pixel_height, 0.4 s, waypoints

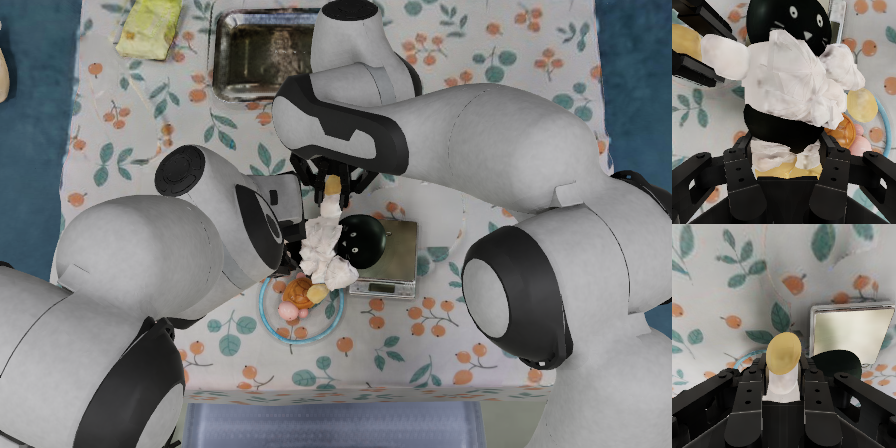R -6 1173 463, -7 92 -39, 99 1 -15, 24. L -74 1199 395, 33 94 4, 11 0 -99, 53. Camera 1278, 0 94 34, 100 0 0

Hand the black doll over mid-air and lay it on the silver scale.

R333196106500500500476 L288246081500500499532
